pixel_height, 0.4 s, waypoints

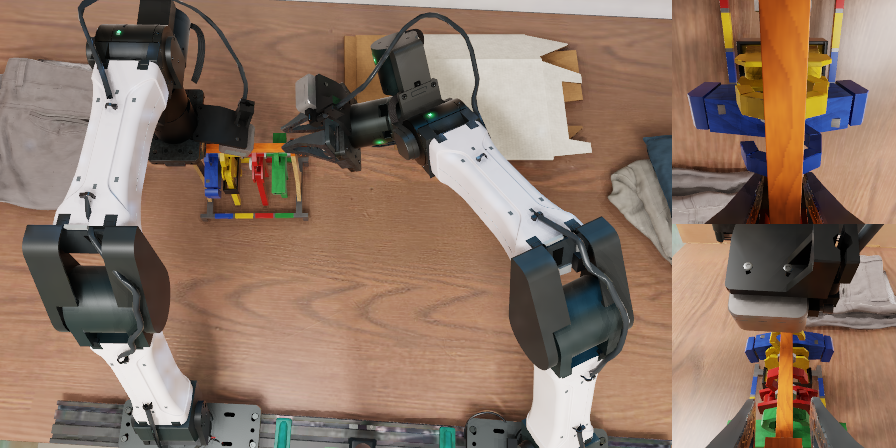R -63 716 343, -93 36 -3, -2 1 100, 26. L -210 759 342, -2 100 -1, 1 -1 -100, 18. Camera 921, 0 96 30, 100 0 0

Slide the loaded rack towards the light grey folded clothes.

R312143191498502498499 L191153162499500499482
